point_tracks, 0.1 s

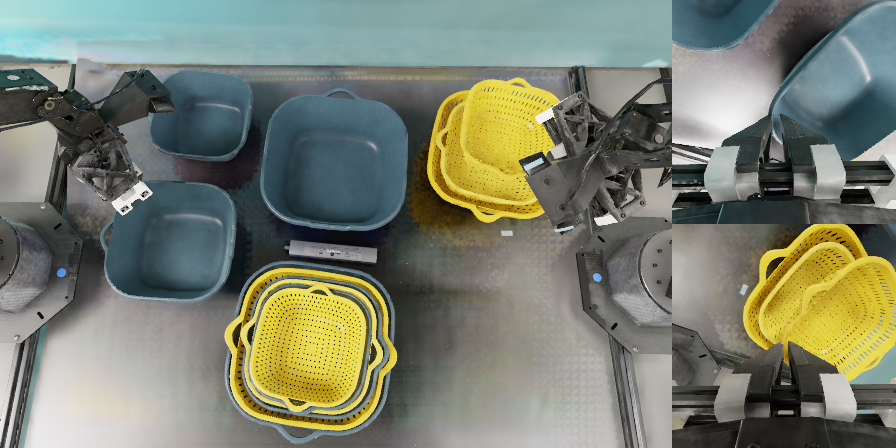R 284 -72 626, -16 8 98, -51 -86 -1, 2. L -294 -45 677, 10 44 89, 66 64 -39, 5. Camera 716, 3 -29 -96
0: (616.3, 147.9, 0.508)
1: (553.4, 177.0, 0.626)
2: (545.2, 162.7, 0.626)
10: (82.8, 143.1, 0.571)
11: (135.7, 198.2, 0.672)
12: (127.1, 187.5, 0.682)

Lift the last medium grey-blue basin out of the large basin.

0: (613.1, 147.1, 0.502)
1: (549.6, 175.8, 0.620)
2: (542.1, 162.7, 0.620)
10: (82.7, 143.2, 0.571)
11: (137.6, 200.6, 0.670)
12: (125.3, 185.2, 0.685)
